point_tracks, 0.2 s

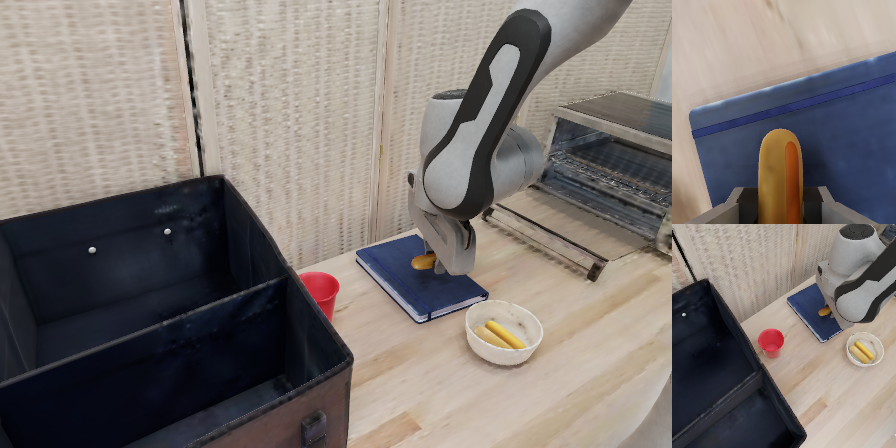R 167 61 874, -1 87 50, -21 -49 85, 21. Camera 556, 2 -87 -50
0: (443.0, 197.0, 0.814)
1: (439.7, 267.3, 0.857)
2: (430.7, 253.8, 0.892)

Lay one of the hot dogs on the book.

0: (436.0, 197.4, 0.831)
1: (433.2, 265.4, 0.876)
2: (423.5, 254.0, 0.906)
